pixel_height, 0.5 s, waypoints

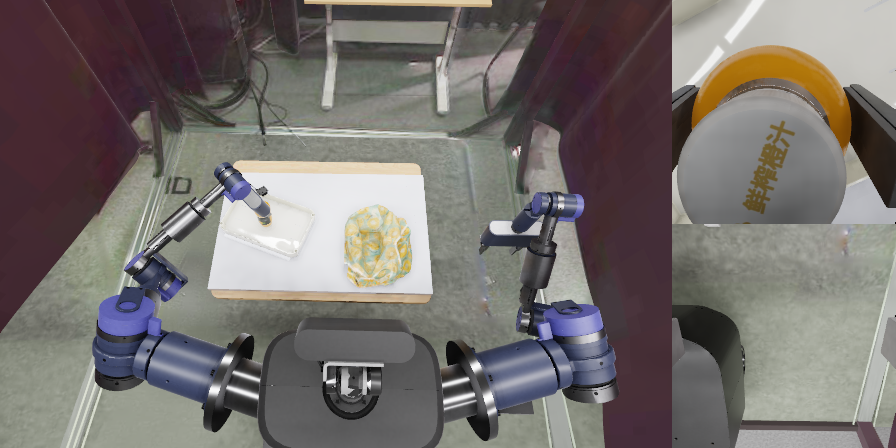R 502 1195 522, -1 100 2, 100 1 -1, 90. L -275 1257 720, 18 97 17, 67 1 -75, 60. Camera 1380, -1 89 46, 100 1 0

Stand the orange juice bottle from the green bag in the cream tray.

R497250185500500500500 L263209119501500500460
